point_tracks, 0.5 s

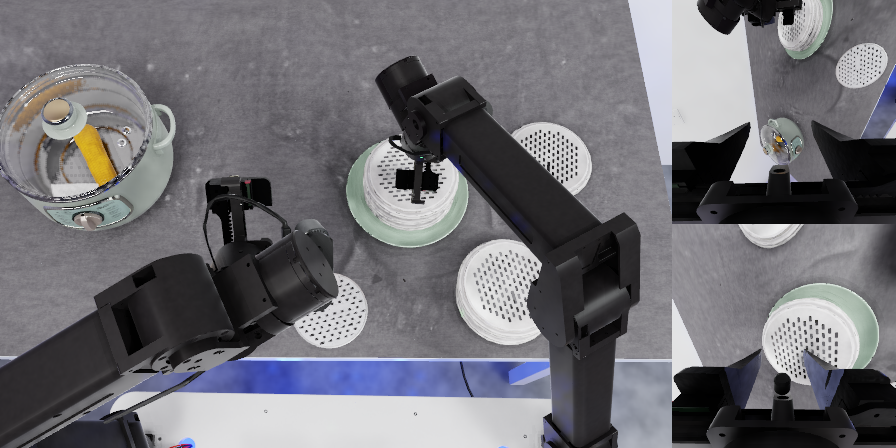R 122 -112 891, 5 5 100, -9 100 -4, 59. L -93 8 625, -2 -39 92, 3 92 39, 87. Camera 884, -2 -37 -93
0: (422.8, 136.7, 0.771)
1: (417.0, 126.9, 0.893)
2: (412.8, 177.2, 0.889)
10: (235.7, 285.5, 0.515)
11: (255.0, 274.9, 0.646)
12: (246.2, 184.7, 0.604)

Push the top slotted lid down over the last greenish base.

0: (421.6, 136.7, 0.769)
1: (415.3, 126.8, 0.891)
2: (412.3, 177.8, 0.887)
10: (235.8, 285.3, 0.515)
11: (255.0, 275.0, 0.646)
12: (246.3, 184.6, 0.604)
